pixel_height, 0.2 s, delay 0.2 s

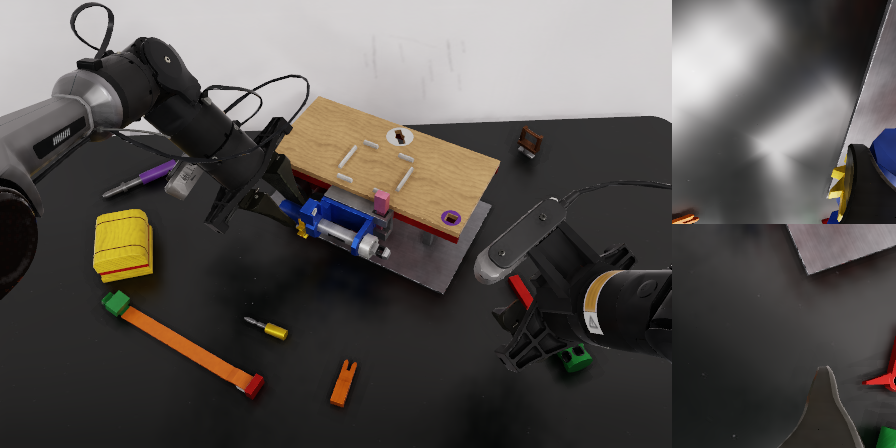R 167 474 277, -20 82 53, 78 -20 60, 47. L -71 500 422, 55 83 -5, 49 -28 83, 21. Camera 567, -2 78 62, 100 3 0

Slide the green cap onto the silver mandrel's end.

R574329076477524498501 L295211069498501498479
